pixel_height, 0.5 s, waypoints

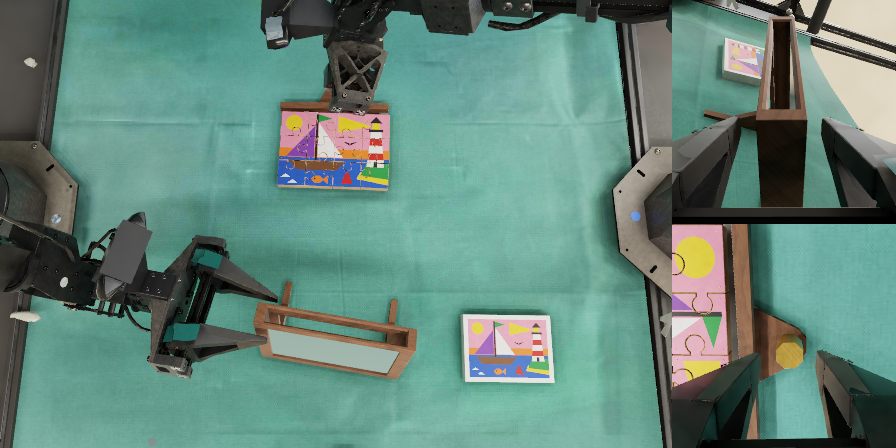R -5 618 323, -29 96 0, 2 0 100, 29. L -84 552 3, 98 0 -18, -17 -35 -92, 43. Camera 664, 0 98 19, 100 0 0

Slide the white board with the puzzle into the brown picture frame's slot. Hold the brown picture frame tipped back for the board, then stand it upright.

R334085024500499499499 L262317112500500500499
